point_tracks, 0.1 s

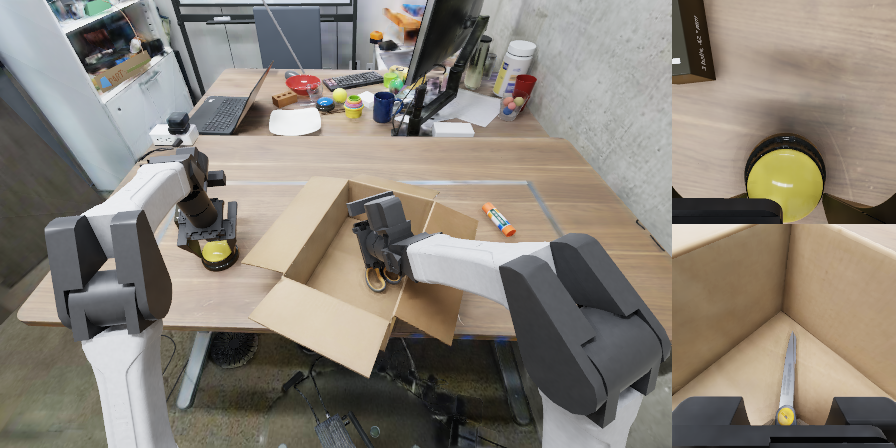R 83 75 738, -19 -8 98, 94 -29 16, 19. L -280 66 735, -3 48 88, 99 -10 9, 73. Camera 616, -1 -68 -73
0: (389.6, 266.4, 0.621)
1: (363.7, 258.3, 0.735)
2: (379.2, 253.2, 0.742)
10: (197.5, 228.2, 0.629)
11: (236.2, 250.0, 0.739)
12: (195.5, 254.3, 0.731)

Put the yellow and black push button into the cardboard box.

0: (388.7, 265.5, 0.618)
1: (366.1, 254.3, 0.734)
2: (374.0, 251.8, 0.737)
10: (197.6, 228.0, 0.629)
11: (236.2, 249.9, 0.739)
12: (195.5, 254.2, 0.731)
